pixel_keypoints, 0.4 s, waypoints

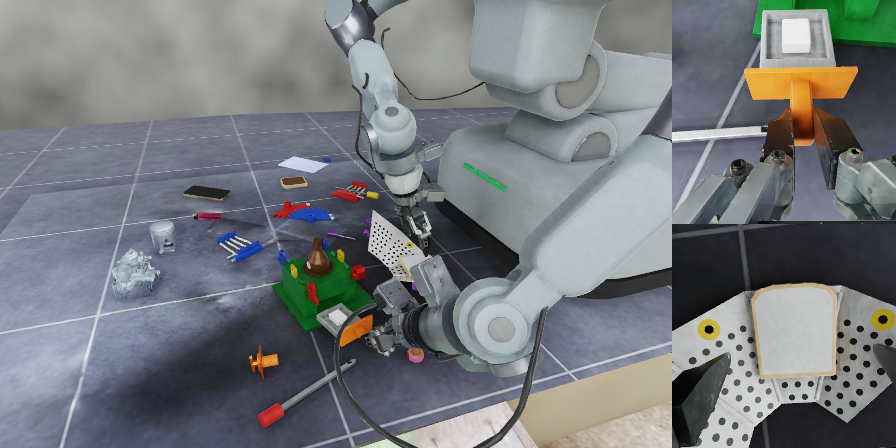R 192 50 990, 27 82 51, 25 45 -86, 95. L 54 196 732, -45 29 85, 80 -29 52, 14. Camera 584, 0 -88 -48

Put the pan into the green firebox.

R572475509572519511594558507 L560661563531661554522666567
